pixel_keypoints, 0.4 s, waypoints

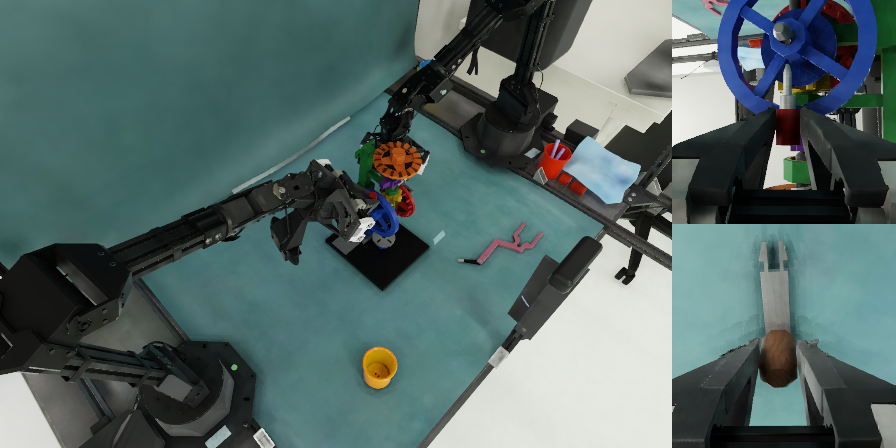R 131 -113 1076, -1 61 80, -90 -35 25, 20. L 58 -43 786, 72 -2 70, -49 -72 49, 13. Camera 824, 0 -60 -80

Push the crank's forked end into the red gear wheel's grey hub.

R561374503560432505551428501 L481466502529463498535475506
